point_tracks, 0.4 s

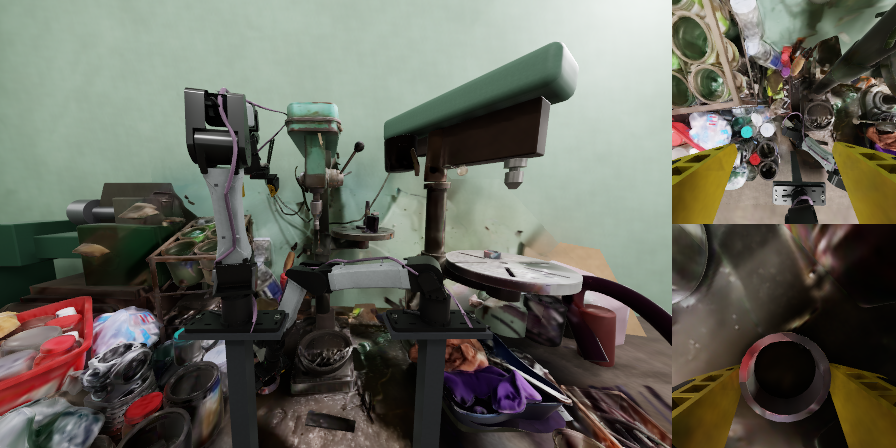R -244 557 705, -26 90 34, 64 -10 76, 79. L -273 -105 683, -2 83 56, 100 1 3, 94. Camera 655, 0 -99 -12
0: (273.0, 357.1, 0.664)
1: (254.7, 389.8, 0.668)
2: (279.9, 370.2, 0.743)
10: (249.7, 158.6, 0.616)
11: (274.0, 193.8, 0.685)
12: (240.7, 193.5, 0.682)

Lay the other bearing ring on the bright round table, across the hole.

0: (269.2, 349.6, 0.668)
1: (253.3, 378.1, 0.683)
2: (272.7, 364.4, 0.740)
